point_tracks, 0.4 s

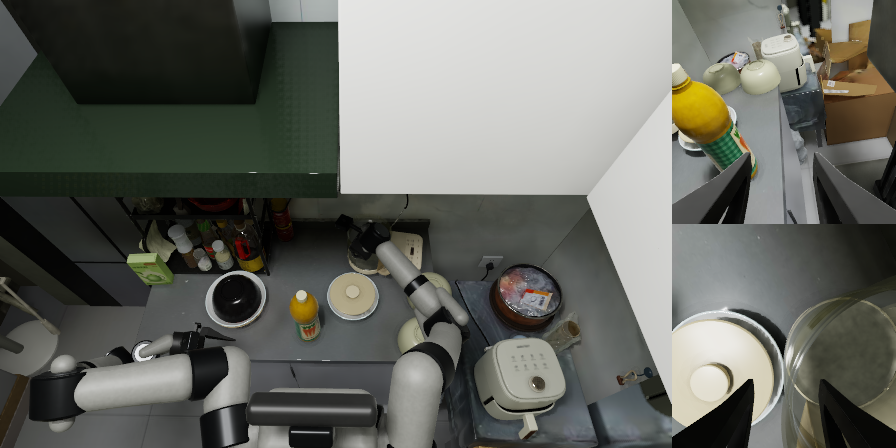R 71 83 1294, -27 39 88, 52 -71 48, 41. L -265 310 1017, 96 16 22, -7 92 -39, 39. Camera 1290, -2 -56 -83
0: (371.6, 236.3, 1.189)
1: (353.6, 257.4, 1.280)
2: (363.1, 243.2, 1.309)
10: (178.7, 343.9, 0.991)
11: (227.2, 361.2, 1.006)
12: (231.2, 336.5, 1.029)

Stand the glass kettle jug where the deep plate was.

0: (371.7, 237.3, 1.194)
1: (353.8, 257.9, 1.285)
2: (362.6, 244.6, 1.313)
10: (178.7, 343.8, 0.991)
11: (227.2, 361.5, 1.005)
12: (231.3, 336.1, 1.029)
